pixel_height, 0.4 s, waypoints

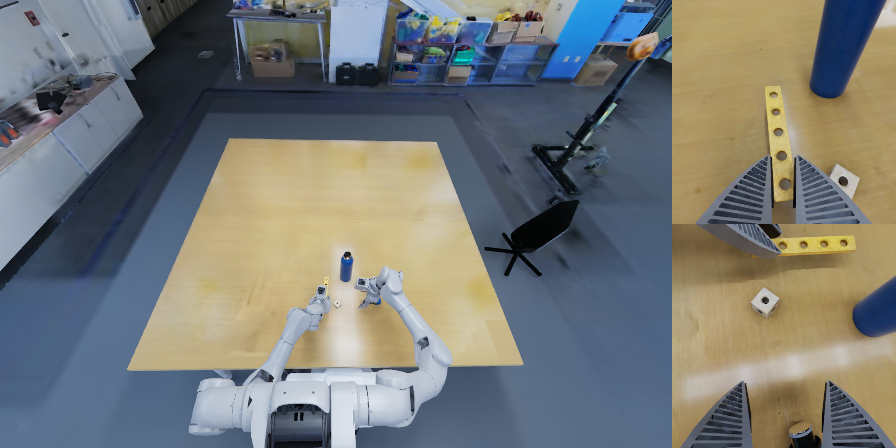R 163 1325 609, -25 96 14, 18 -9 98, 80. L -29 1340 626, 12 78 62, 98 1 -20, 22. Camera 1401, 2 77 64, 100 -2 0

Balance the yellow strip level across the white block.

R381294104497470481502 L334308061500520498487
